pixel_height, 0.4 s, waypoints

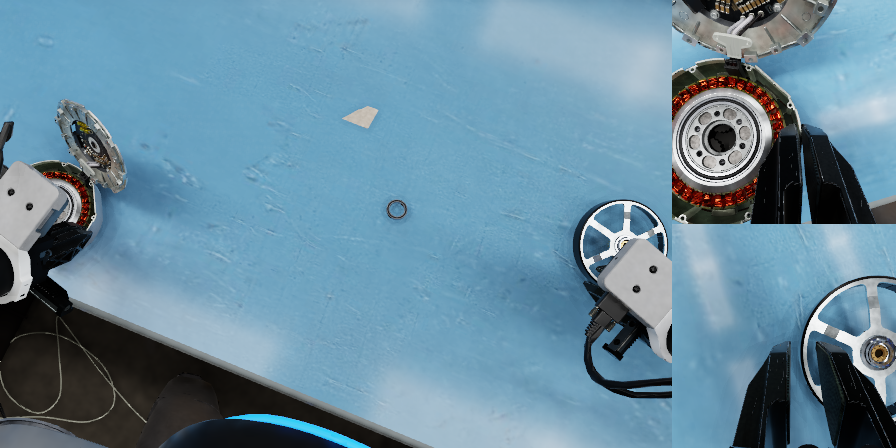R 247 669 154, -39 72 57, 65 -22 73, 15. L -240 659 196, 39 77 51, 80 -1 -60, 3. Camera 697, 0 95 30, 100 0 0

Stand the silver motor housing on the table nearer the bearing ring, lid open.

R637295072501500501531 L071229061500500500497
